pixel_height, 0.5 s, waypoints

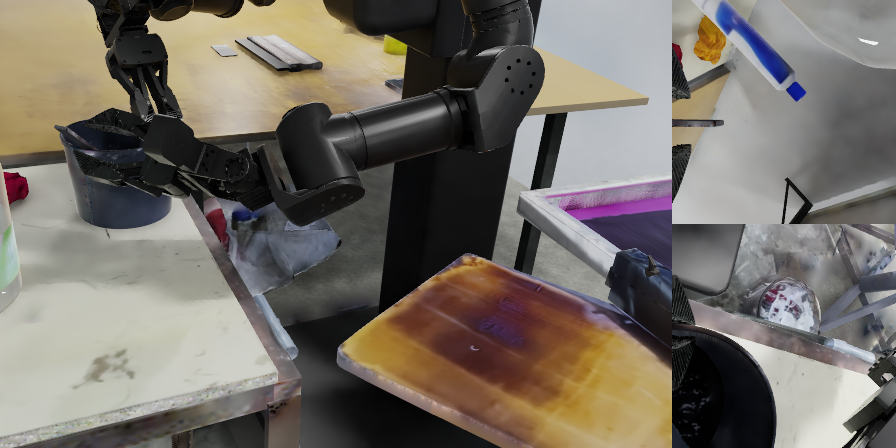R -239 431 1049, 40 76 -51, -77 -2 -64, 7. L -316 380 906, -92 -1 39, 27 -74 61, 35. Camera 524, 3 47 88, 100 -6 0

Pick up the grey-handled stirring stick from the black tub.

R166139093500500500493 L068133148500501501465
